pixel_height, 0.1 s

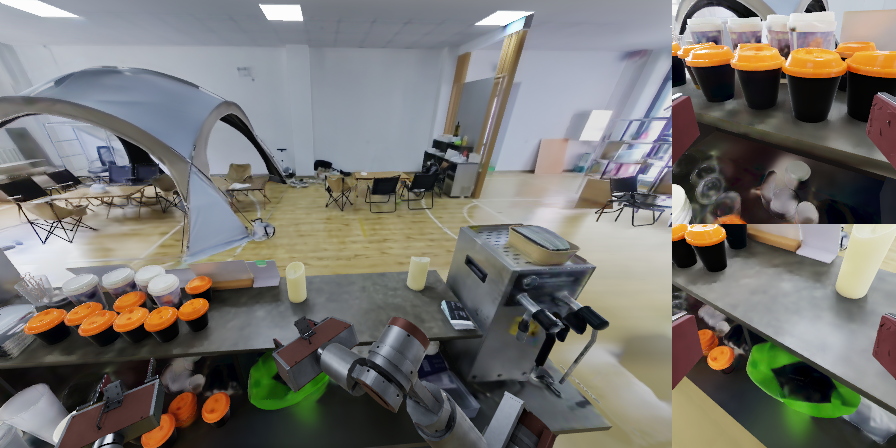R -102 489 382, -54 50 68, 78 0 62, 84. L -515 586 347, -47 6 88, 88 0 47, 84. Base. Camera 678, 0 44 90, 100 0 0

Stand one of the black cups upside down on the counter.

R294334190500500500500 L130373092 B509495500
